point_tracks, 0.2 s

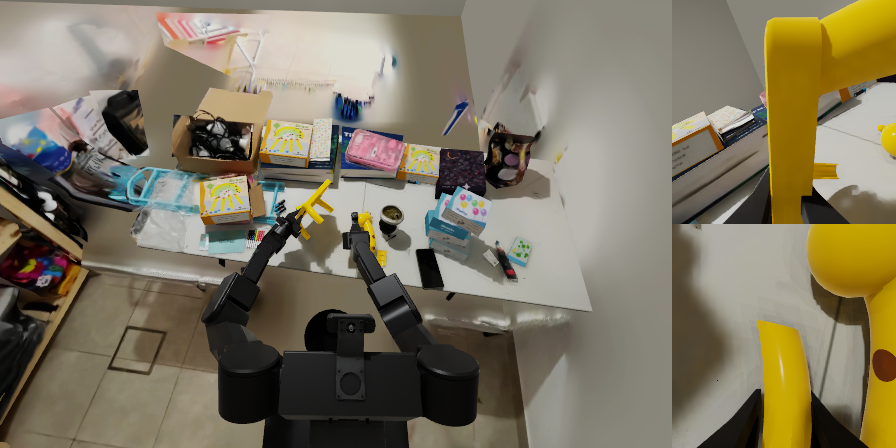R 71 69 1407, -6 9 99, 100 -5 7, 28. L -125 -50 1306, 60 -71 37, 76 65 2, 11. Camera 1239, 3 -54 -84
0: (357.3, 239.8, 1.288)
1: (347.7, 241.5, 1.406)
2: (359.5, 240.9, 1.409)
10: (281.5, 233.8, 1.261)
11: (305.8, 213.4, 1.306)
12: (299.5, 208.0, 1.306)

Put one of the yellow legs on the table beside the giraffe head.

0: (357.8, 239.9, 1.289)
1: (351.8, 241.5, 1.407)
2: (356.8, 241.2, 1.408)
10: (281.7, 235.2, 1.264)
11: (304.8, 214.0, 1.310)
12: (300.7, 210.5, 1.310)
